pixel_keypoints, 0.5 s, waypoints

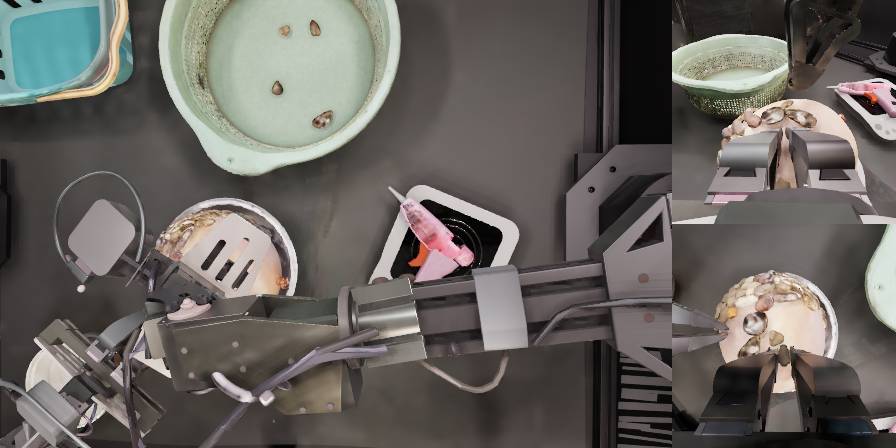R -129 49 536, -24 -15 96, 58 -82 1, 9. L -184 90 554, 65 -73 20, 75 66 -4, 2. Camera 689, -8 3 -100

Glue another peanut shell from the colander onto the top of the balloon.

R387618538380581531392555530 L248755499337631500326615500
